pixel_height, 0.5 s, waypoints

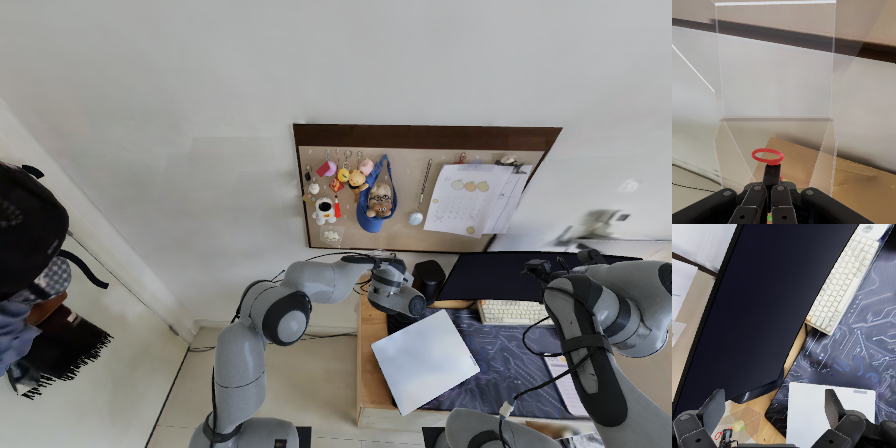R 571 704 416, -1 87 49, 42 45 -79, 90. L 166 1012 636, -22 68 70, 96 2 27, 3. Camera 1153, -1 71 70, 100 2 0

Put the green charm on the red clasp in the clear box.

R531287448500500500501 L377282129498500498498
